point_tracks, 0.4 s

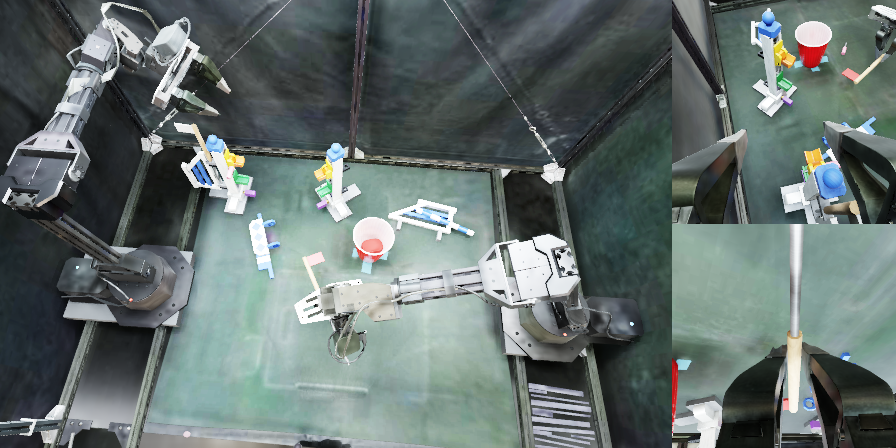R -33 176 916, -20 19 96, -92 31 -25, 10. L -241 -258 822, 81 44 39, -28 87 -40, 60. Camera 984, 1 -42 -91
0: (331.6, 298.7, 0.801)
1: (327.7, 296.9, 0.920)
2: (316.0, 301.5, 0.913)
10: (164.8, 66.8, 0.775)
11: (213.3, 115.4, 0.806)
12: (228.3, 86.9, 0.838)

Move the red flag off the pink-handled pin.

0: (329.4, 300.1, 0.841)
1: (324.7, 298.9, 0.959)
2: (317.1, 302.0, 0.954)
10: (164.8, 66.7, 0.775)
11: (213.1, 115.5, 0.806)
12: (228.3, 86.7, 0.838)
